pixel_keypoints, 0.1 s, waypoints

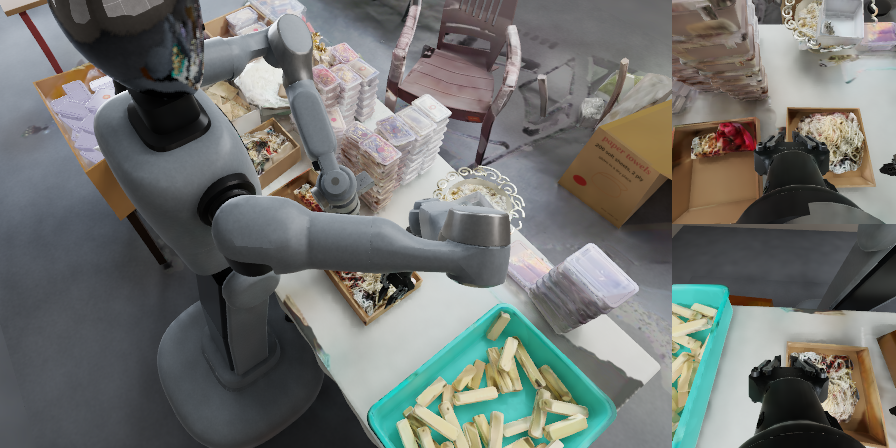R 125 212 1209, -32 75 58, -62 -63 47, 21. L 70 21 1330, 25 37 89, 56 70 -45, 18. Camera 1220, 1 -54 -84

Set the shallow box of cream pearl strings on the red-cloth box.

R565577521552629521544615518 L516494519529526516520509519
